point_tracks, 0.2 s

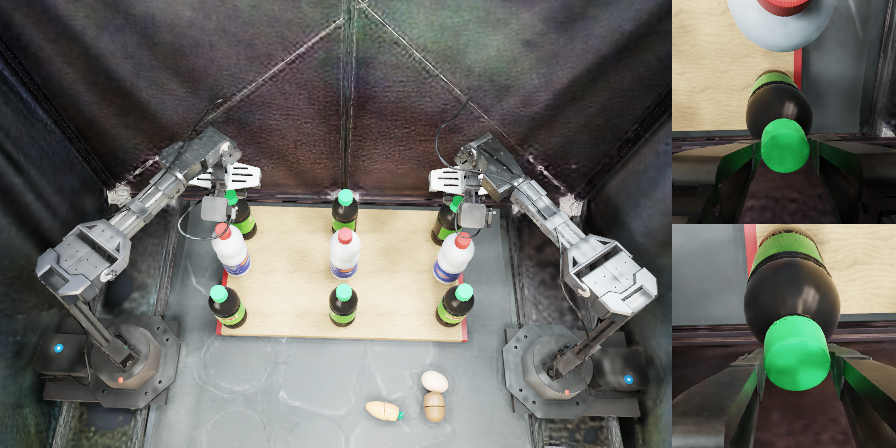R 268 -49 1166, 0 42 91, -100 -2 1, 31. L -233 -62 1170, -5 42 90, -100 -5 -4, 30. Camera 1238, 0 -42 -91
0: (470.0, 174.1, 1.057)
1: (469.2, 201.9, 1.166)
2: (446.2, 201.4, 1.167)
10: (223.0, 167.7, 1.062)
11: (219.1, 195.3, 1.170)
12: (241.8, 196.6, 1.171)

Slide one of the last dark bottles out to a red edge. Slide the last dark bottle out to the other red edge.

0: (469.7, 174.3, 1.057)
1: (475.1, 201.9, 1.165)
2: (440.3, 201.3, 1.167)
10: (224.1, 168.2, 1.063)
11: (214.3, 195.7, 1.170)
12: (248.9, 197.6, 1.172)
